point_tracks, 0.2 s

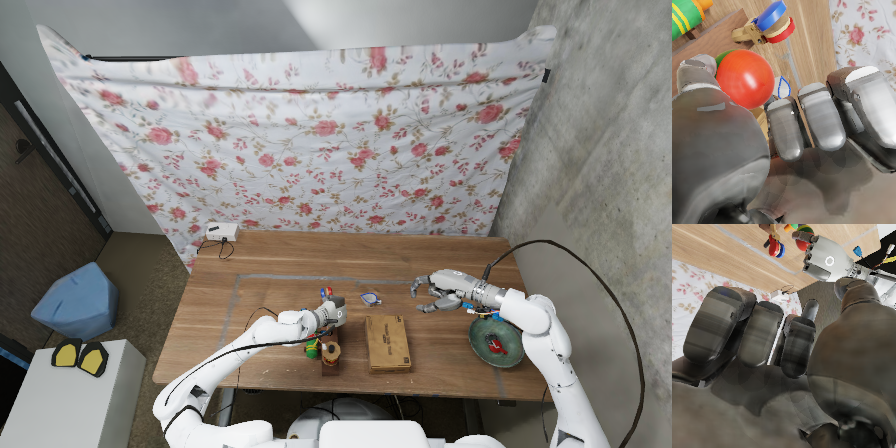R 220 210 969, -58 60 55, 23 77 -60, 24, tips -56 -145 233, -53 -176 233, -29 -144 135, -8 -146 131, 11 -151 124. L -29 316 1248, -33 0 94, 87 -40 30, 54, tips -74 135 225, -75 202 225, -32 151 125, -12 153 123, 9 160 116. Camera 1332, 0 -67 -75
0: (450.3, 278.4, 0.903)
1: (414.0, 294.2, 0.982)
2: (420.0, 308.8, 0.955)
3: (-0.056, -0.145, 0.233)
4: (-0.053, -0.176, 0.233)
5: (-0.029, -0.144, 0.135)
6: (-0.008, -0.146, 0.131)
7: (0.011, -0.151, 0.124)
10: (339.3, 323.3, 1.135)
11: (336.8, 309.2, 1.259)
12: (318.2, 319.3, 1.236)
13: (-0.074, 0.135, 0.225)
14: (-0.075, 0.202, 0.225)
15: (-0.032, 0.151, 0.125)
16: (-0.012, 0.153, 0.123)
17: (0.009, 0.160, 0.116)

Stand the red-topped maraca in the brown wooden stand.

0: (450.3, 278.4, 0.903)
1: (414.0, 294.1, 0.982)
2: (420.1, 309.0, 0.955)
10: (339.3, 324.7, 1.141)
11: (331.5, 313.7, 1.259)
12: (323.7, 318.0, 1.250)
